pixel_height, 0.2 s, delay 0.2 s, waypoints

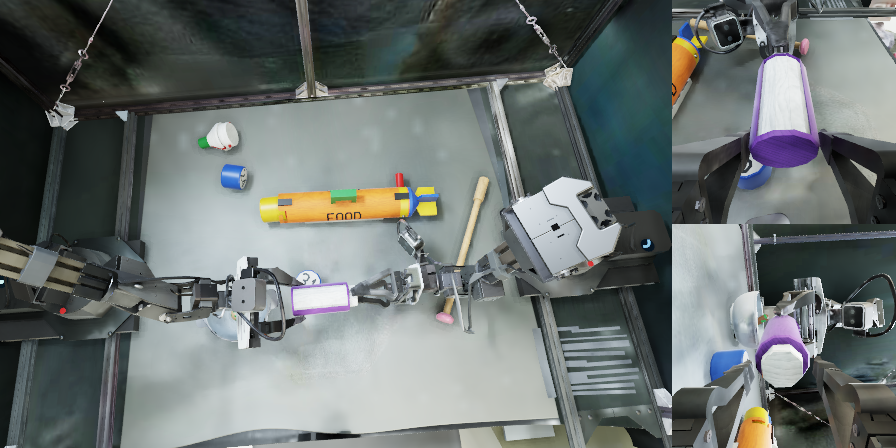R 26 741 113, -99 -5 -9, 5 -100 7, 52. L -78 738 101, 88 47 7, 7 1 -100, 52. Camera 835, -1 95 32, 100 1 0

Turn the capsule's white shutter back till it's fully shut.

R369292092501500500500 L279283112500500500483
